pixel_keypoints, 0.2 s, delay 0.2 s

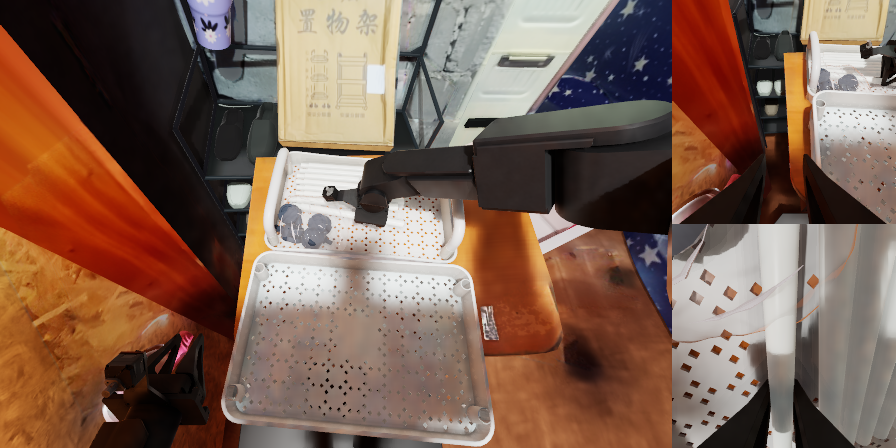R 80 -15 701, 3 37 93, 19 -91 36, 16. L -208 167 418, -1 -57 82, 100 1 1, 29. Base. Camera 613, 1 -50 -86

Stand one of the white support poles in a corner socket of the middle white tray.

R536455500532496505533484496 L308827500372678500333678500 B500500500
